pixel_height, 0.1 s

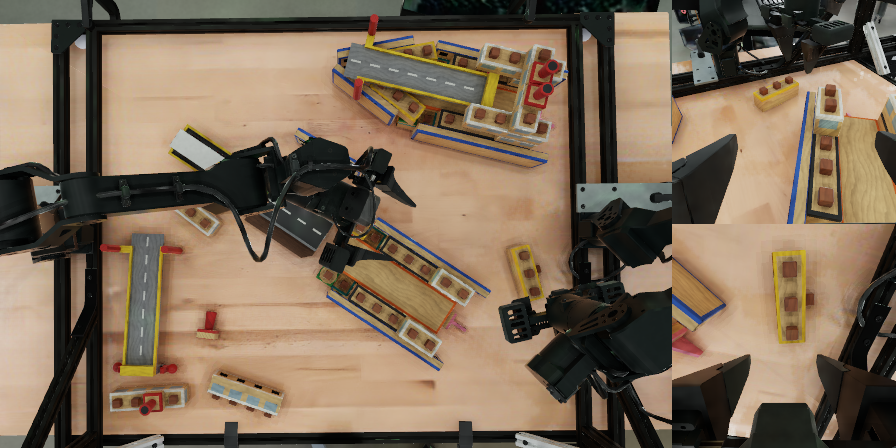R 332 771 -113, 1 100 1, 97 -1 22, 60. L 87 693 6, 85 36 -38, -39 -4 -92, 79. Camera 851, 0 100 2, 100 0 0

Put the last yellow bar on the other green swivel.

R544300065500493500499 L397230159501500500501
